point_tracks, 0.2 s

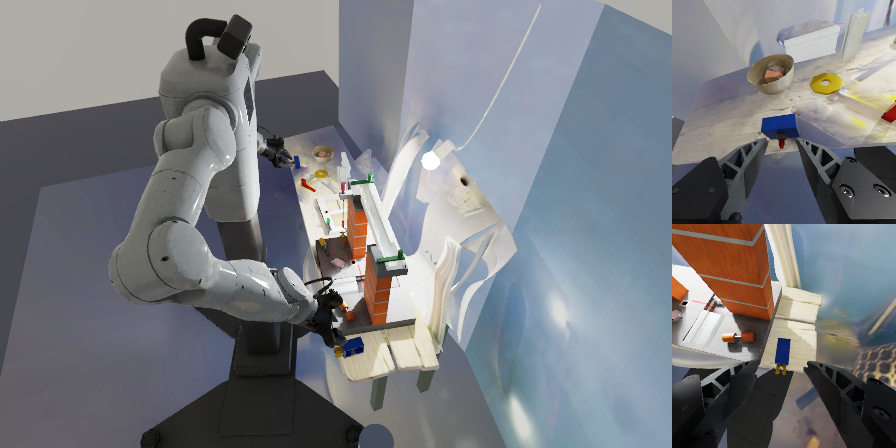R 3 270 1065, 51 47 72, 38 63 -68, 60. L -193 -265 1783, 66 28 70, 19 83 -52, 36. Camera 1058, 0 -73 -69
0: (311.1, 315.7, 0.978)
1: (331.3, 318.0, 1.092)
2: (343.4, 343.3, 1.038)
10: (268.7, 150.2, 1.699)
11: (291.4, 166.6, 1.768)
12: (289.5, 156.6, 1.797)

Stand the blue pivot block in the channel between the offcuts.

0: (311.1, 315.8, 0.978)
1: (331.3, 318.1, 1.092)
2: (343.5, 343.3, 1.038)
10: (270.1, 150.7, 1.703)
11: (292.8, 167.1, 1.772)
12: (290.9, 156.9, 1.801)
